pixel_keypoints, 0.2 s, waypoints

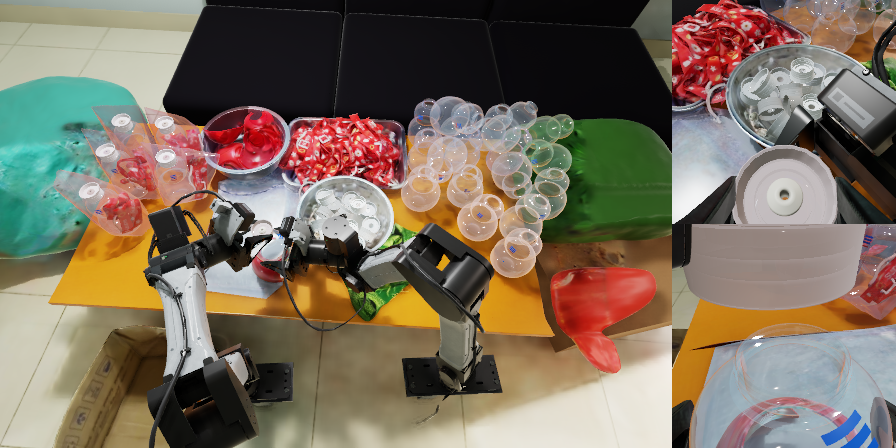R -148 55 866, -96 -8 26, 20 -84 50, 84. L -162 15 793, 66 -31 68, 69 61 -39, 48. Camera 889, 1 -51 -86

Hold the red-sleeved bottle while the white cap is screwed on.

R485542501430559504442508498 L375542507433525512416498507
